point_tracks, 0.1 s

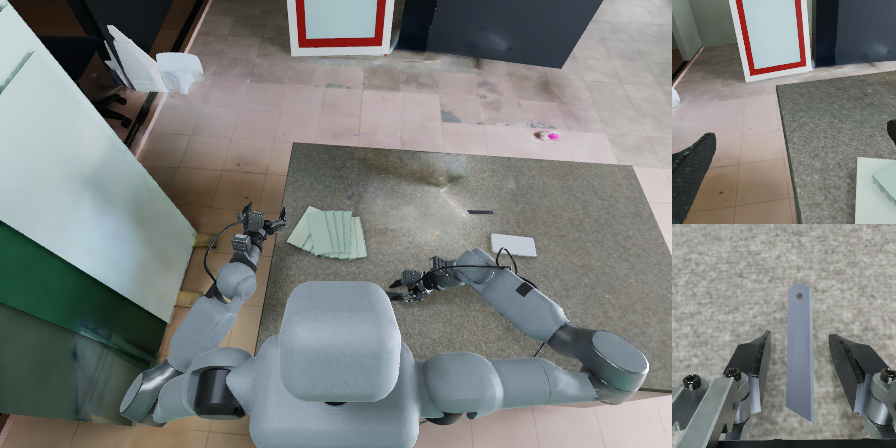R 180 222 1192, -63 35 69, 9 -85 52, 41. L -210 -61 1155, 15 -69 71, 99 15 -6, 100. Camera 1149, 2 -52 -86
0: (421.1, 284.0, 1.109)
1: (391.7, 302.2, 1.176)
2: (391.9, 284.1, 1.208)
10: (257.1, 231.6, 1.070)
11: (287.5, 207.4, 1.152)
12: (249.9, 201.8, 1.159)

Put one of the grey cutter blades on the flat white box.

0: (420.8, 284.7, 1.112)
1: (391.4, 302.5, 1.180)
2: (391.7, 284.9, 1.211)
